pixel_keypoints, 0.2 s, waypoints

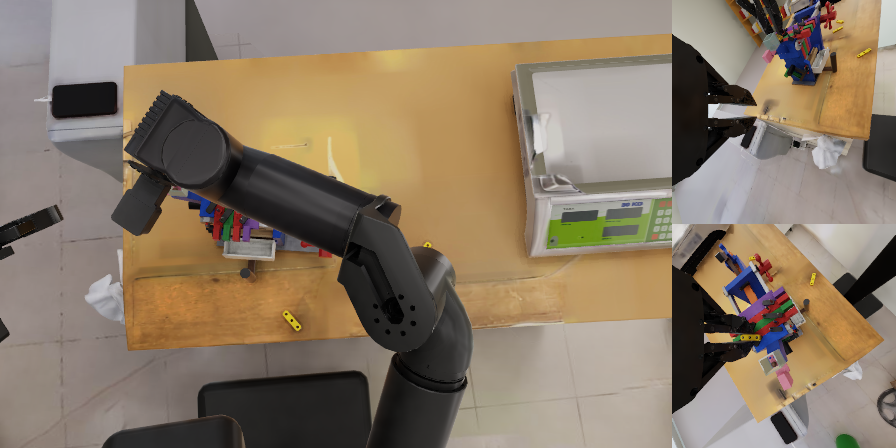R -185 -86 942, 9 7 99, -83 -55 11, 12. L -452 -12 917, 28 -32 90, -90 25 36, 21. Camera 1113, 0 -21 -98

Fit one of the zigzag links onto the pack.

R362402504397433502375411504 L153529500204495501225483499
